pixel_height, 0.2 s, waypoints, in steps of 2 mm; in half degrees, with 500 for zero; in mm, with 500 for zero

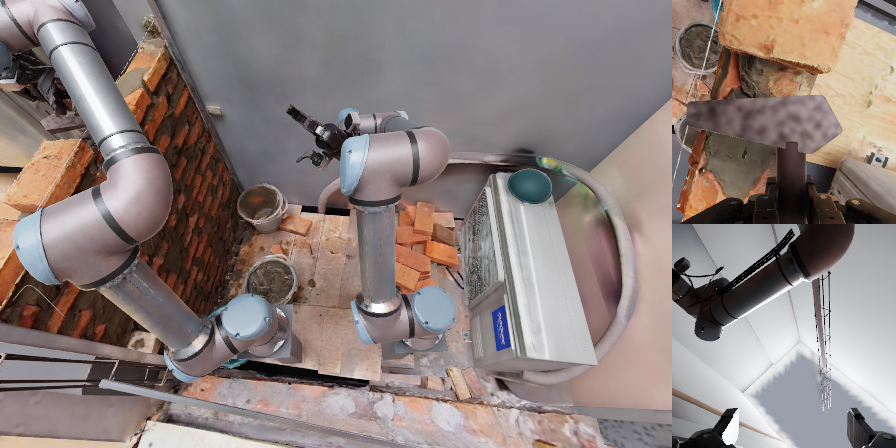R -102 524 589, -54 -81 -22, 61 -20 -76, 87. L -727 542 660, -15 98 14, -96 -12 -24, 23. Camera 1619, -2 88 48, 100 2 0

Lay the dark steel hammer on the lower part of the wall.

R298115547500500500501 L068110531499500498477
